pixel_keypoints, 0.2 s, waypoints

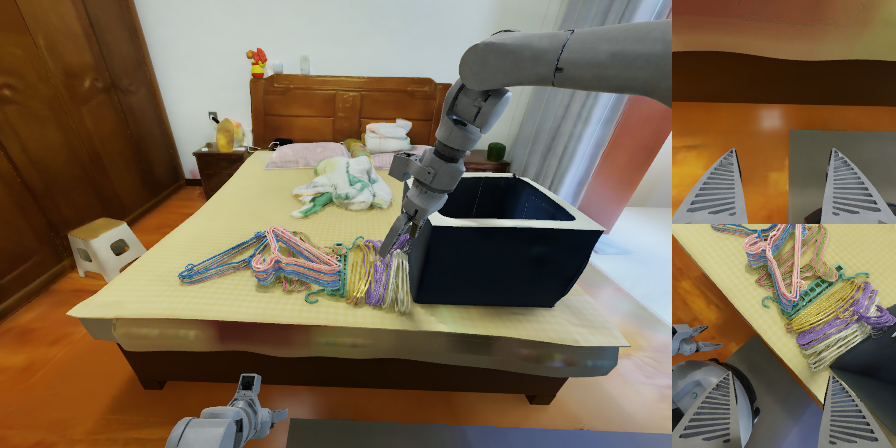R 154 47 662, -22 74 64, 71 -33 62, 119. L -206 533 766, 0 49 87, 100 1 -1, 119. Base. Camera 748, 1 -86 -50

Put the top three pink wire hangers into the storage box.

R583471500545545500578514500 L416789500 B509503507
